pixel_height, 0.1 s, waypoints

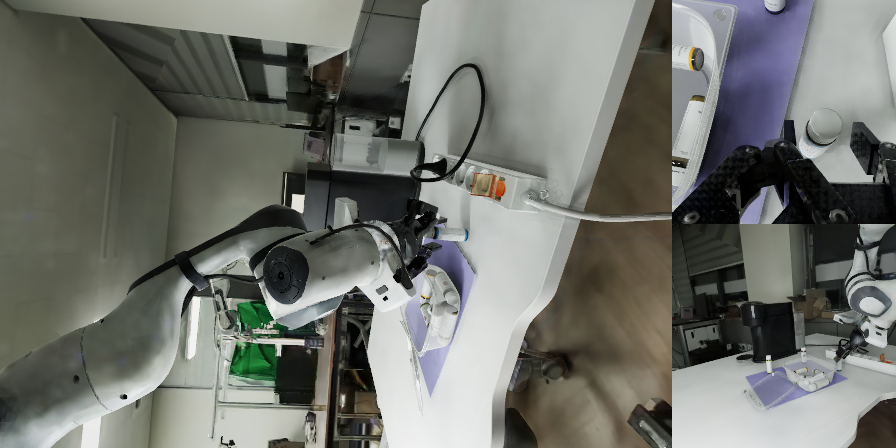R -532 252 371, -40 77 50, 78 0 62, 47. Camera 310, -81 10 57, 13 99 0

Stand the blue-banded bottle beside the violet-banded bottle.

R438233057499500500499
